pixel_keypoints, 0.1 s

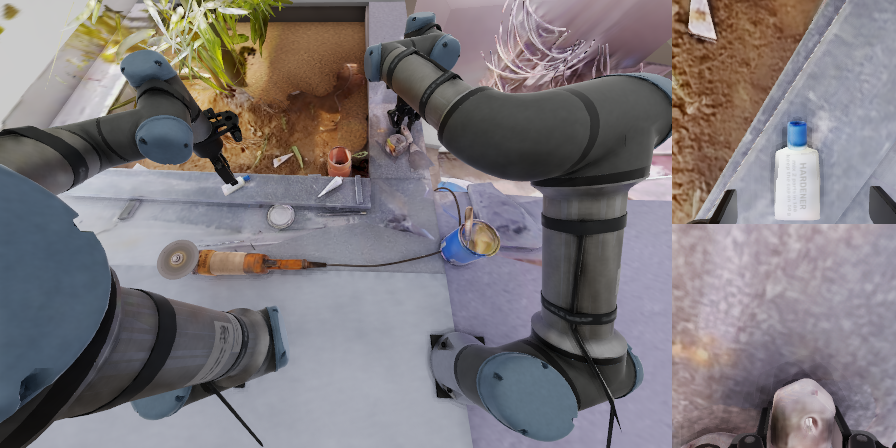R 255 -351 819, 10 59 80, 94 -32 11, 42. L -324 -154 663, 2 38 93, 51 80 -33, 87. Camera 648, -2 -37 -93

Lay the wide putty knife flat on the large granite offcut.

R573306481565359486570357481 L373384500400442502389409498
